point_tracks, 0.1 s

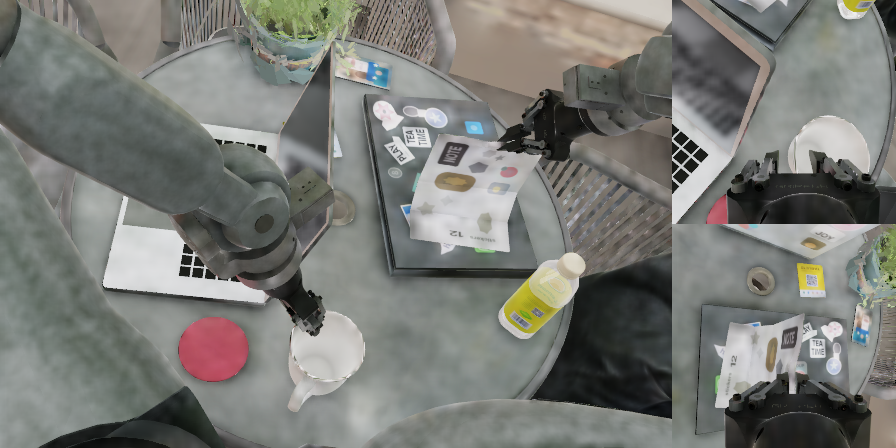R 234 -111 945, -43 14 89, 0 -99 15, 8. L -37 123 856, 19 50 85, 63 60 -49, 37. Camera 857, 21 -55 -81
0: (564.2, 121.7, 0.838)
1: (502.2, 154.9, 0.943)
2: (501.4, 135.5, 0.947)
10: (282.6, 280.9, 0.754)
11: (320.5, 335.8, 0.842)
12: (293.3, 306.1, 0.869)

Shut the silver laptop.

0: (545.7, 120.5, 0.882)
1: (488.2, 148.2, 0.988)
2: (487.9, 135.0, 0.991)
10: (282.8, 269.3, 0.732)
11: (322.6, 327.7, 0.819)
12: (292.8, 295.6, 0.849)
